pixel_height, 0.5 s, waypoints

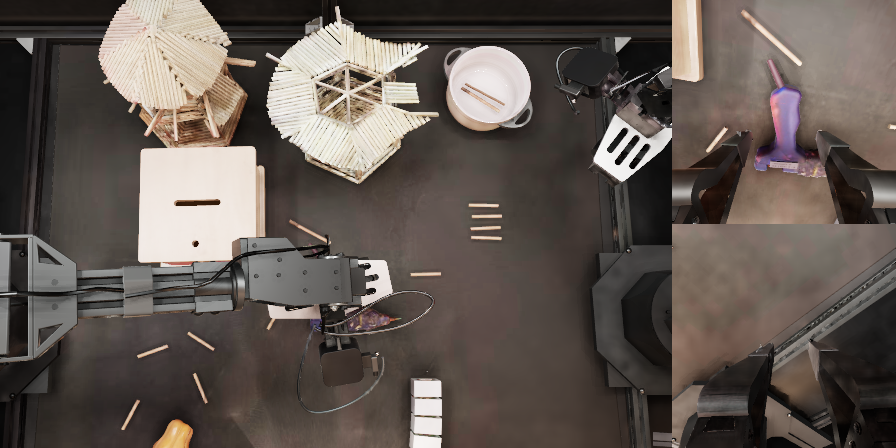R 365 764 220, 2 100 -2, 64 1 77, 25. L -4 826 49, -1 100 1, 98 1 20, 58. Camera 871, 1 99 16, 100 -1 0

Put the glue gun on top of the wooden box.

R608153106500500500501 L328286032500499500500
